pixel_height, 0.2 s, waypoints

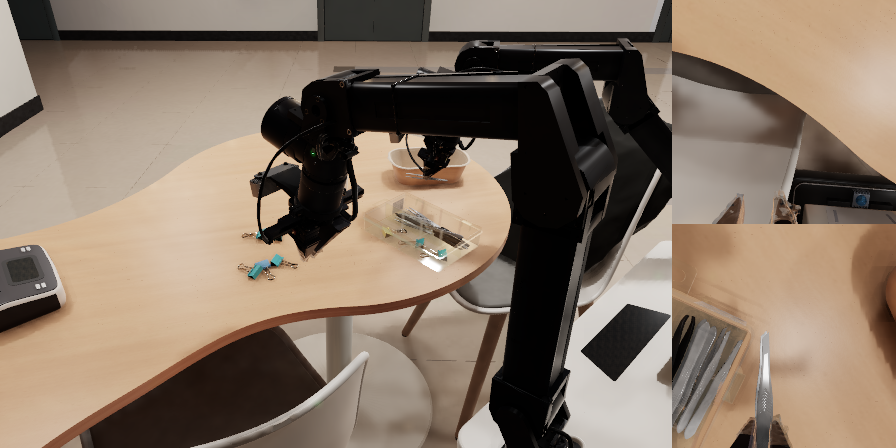R 188 473 940, -20 96 21, 41 -12 91, 7. L -38 424 596, -18 97 18, 72 0 69, 14. Camera 565, 0 53 85, 100 0 0

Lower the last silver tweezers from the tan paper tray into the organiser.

R426181087501524500493 L309252141500500500501
